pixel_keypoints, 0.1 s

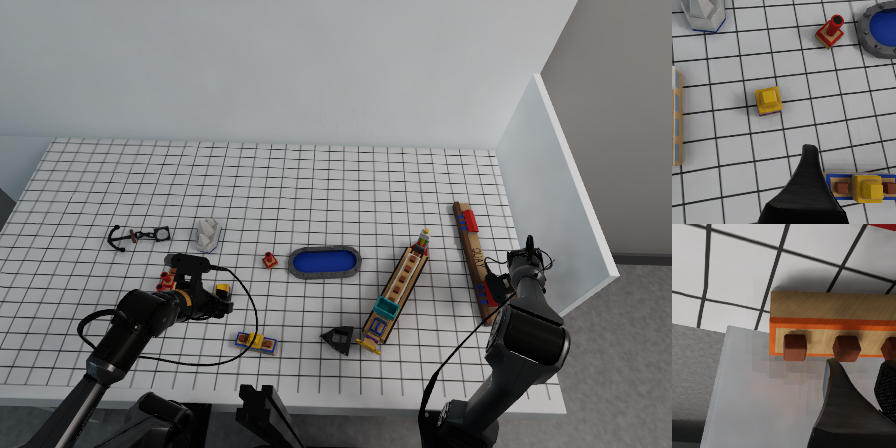R 477 163 1002, 40 41 82, -21 -83 52, 25. L -255 150 843, 19 3 98, 97 13 -19, 56. Camera 988, 2 -54 -84

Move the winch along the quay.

R689576508692609509686588505 L347621500395611501364603499
